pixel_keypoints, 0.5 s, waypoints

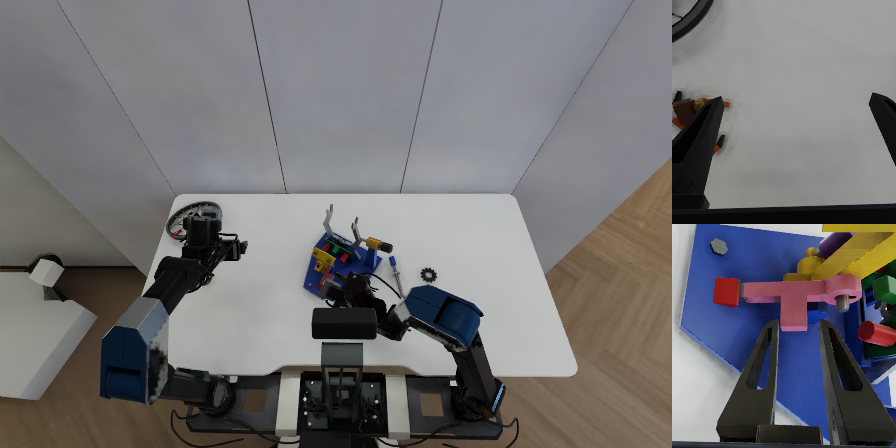R -1 158 990, -52 -33 79, 44 -90 -9, 26. L -286 52 913, 2 -17 99, 100 -1 -2, 95. Camera 951, -1 -57 -82

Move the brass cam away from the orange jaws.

R546628353504597338519575361 L373539534404518540362553521
